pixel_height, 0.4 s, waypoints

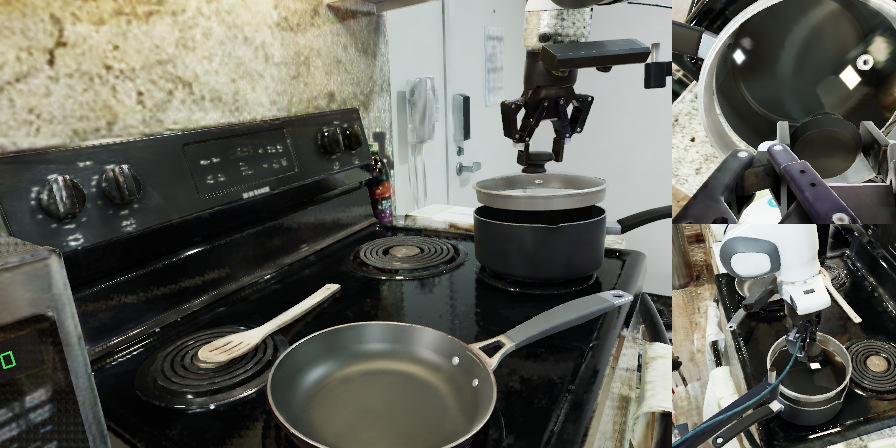R 321 118 737, -2 99 14, -99 0 -13, 55. Camera 364, -2 26 96, 100 9 0

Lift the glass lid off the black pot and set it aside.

R461158247503452500460
